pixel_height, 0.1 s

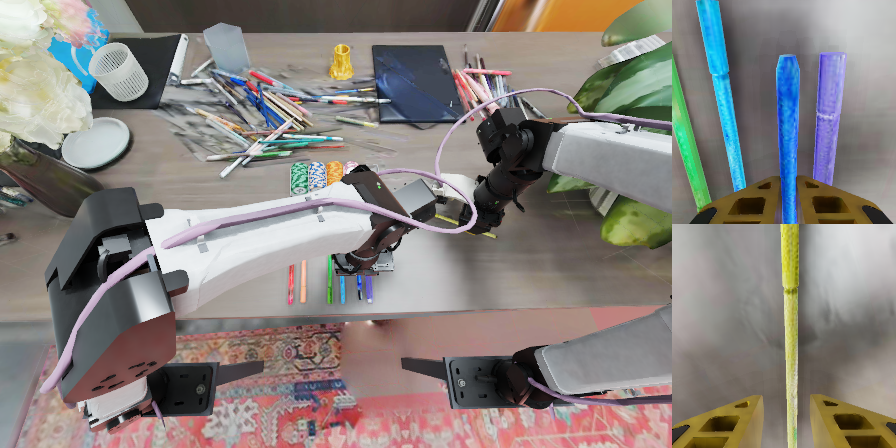R 282 517 251, 0 100 1, 39 -1 92, 23. L 49 518 148, 2 100 0, 100 -2 3, 6. Camera 553, 1 91 42, 100 -1 0

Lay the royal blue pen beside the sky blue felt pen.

R465220027501500500501 L355270017498500503494
